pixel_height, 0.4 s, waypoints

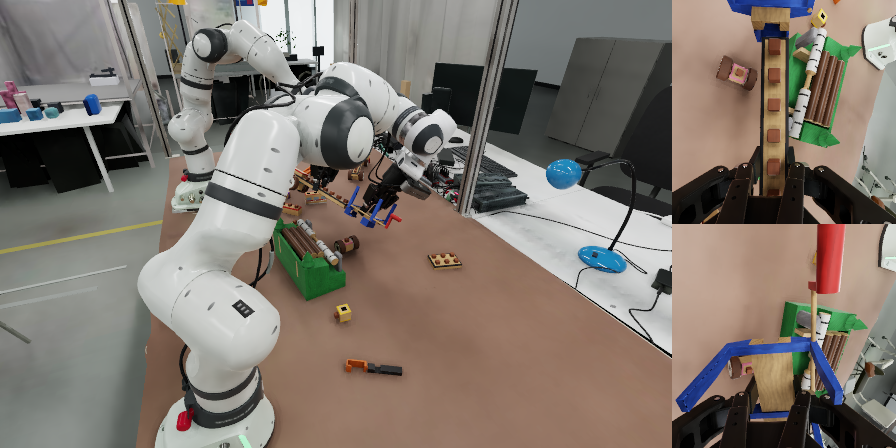R 96 522 897, -59 80 -6, -64 -52 -56, 43. L -59 512 1043, -26 84 -47, -57 -53 -63, 32. Camera 716, 0 53 85, 100 0 0

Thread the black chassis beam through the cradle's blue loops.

R368213194500500500462 L319190200500500501468
